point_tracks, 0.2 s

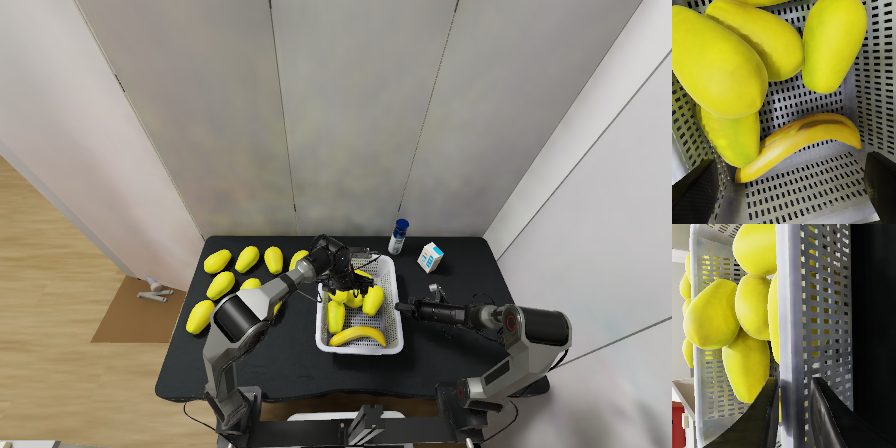R 205 268 924, -79 5 62, 53 56 63, 14. L 38 203 860, 20 62 76, 96 1 -27, 82. Camera 977, 3 -64 -76
0: (437.4, 312.7, 0.850)
1: (397.8, 305.4, 0.913)
2: (402.0, 309.4, 0.934)
10: (341.3, 272.3, 0.769)
11: (365.8, 293.2, 0.847)
12: (332.5, 290.6, 0.874)

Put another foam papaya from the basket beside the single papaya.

0: (437.6, 312.9, 0.850)
1: (398.6, 306.2, 0.917)
2: (401.8, 309.2, 0.933)
10: (337.0, 266.5, 0.777)
11: (360.8, 283.6, 0.865)
12: (327.3, 287.9, 0.876)
